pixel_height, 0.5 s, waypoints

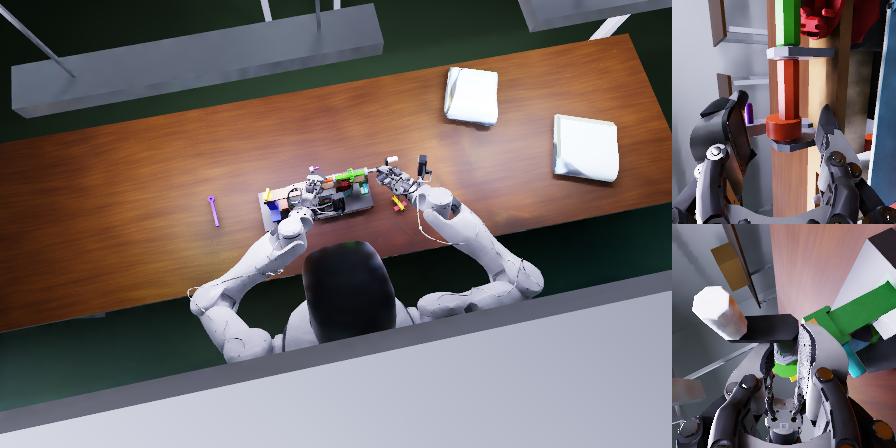R 150 1236 483, -64 41 65, 10 88 -46, 18. L -61 1233 439, 31 43 85, 10 88 -47, 50. Camera 1425, 0 97 23, 100 1 0

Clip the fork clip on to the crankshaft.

R382171189500500500486 L316197200493506508501
